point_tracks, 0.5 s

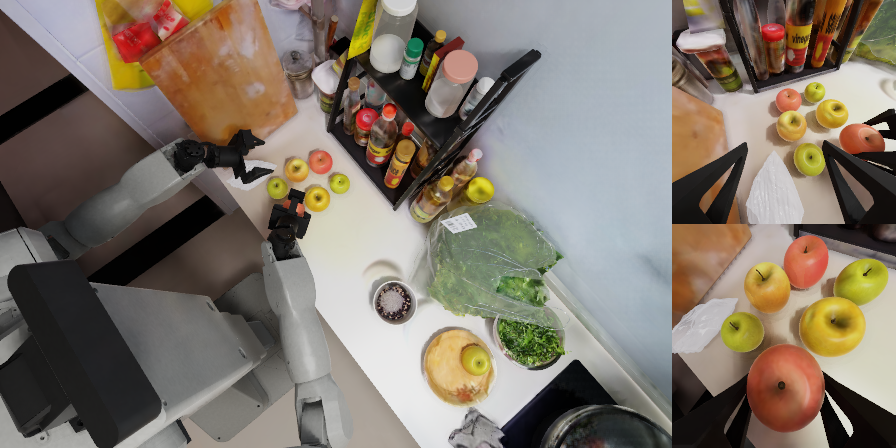R -129 -38 1087, 5 -45 89, 95 31 10, 63. L -201 -190 1030, 78 -10 62, 29 93 -22, 89. Camera 1110, 0 -23 -97
0: (286.2, 229.6, 0.980)
1: (279.8, 206.9, 1.083)
2: (306.2, 215.4, 1.091)
10: (224.1, 156.5, 0.956)
11: (270.0, 174.6, 1.018)
12: (260.5, 140.3, 1.042)

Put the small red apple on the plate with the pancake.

0: (309.0, 252.9, 0.921)
1: (311.5, 228.3, 1.026)
2: (324.9, 234.9, 1.029)
10: (224.2, 156.6, 0.956)
11: (270.0, 174.6, 1.018)
12: (260.5, 140.4, 1.042)
